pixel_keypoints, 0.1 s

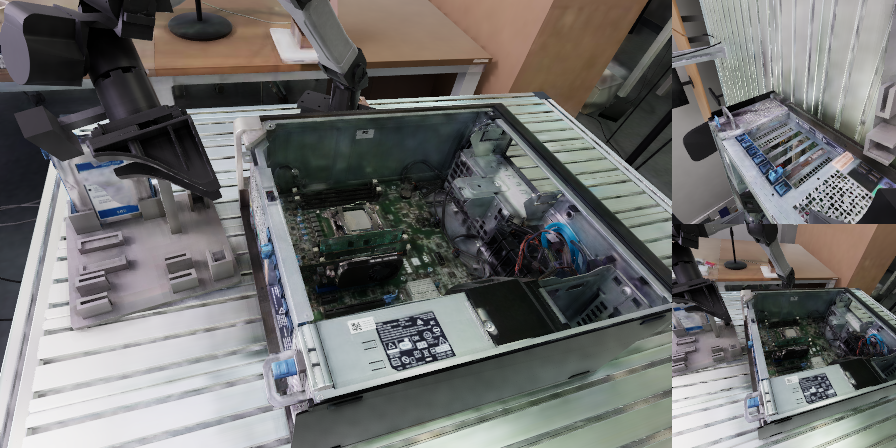R -141 -44 468, 41 91 1, -25 10 96, 56. Camera 512, 12 -68 -72

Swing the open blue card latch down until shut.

R334319516373456534376467520
